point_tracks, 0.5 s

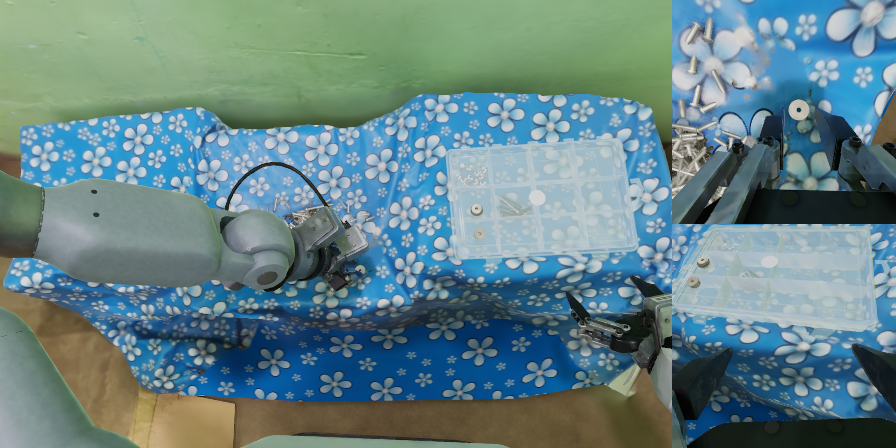R 402 93 742, -15 -55 82, 97 -24 2, 101. L 38 82 879, 47 17 87, 46 79 -41, 26. Camera 873, -9 -31 -95
0: (652.4, 343.4, 0.644)
1: (560.4, 294.0, 0.741)
2: (636.6, 274.9, 0.744)
10: (324.5, 262.4, 0.775)
11: (363.2, 279.9, 0.869)
12: (351.0, 258.7, 0.888)

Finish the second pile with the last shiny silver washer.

10: (324.7, 263.0, 0.781)
11: (363.1, 280.5, 0.875)
12: (350.8, 259.3, 0.895)
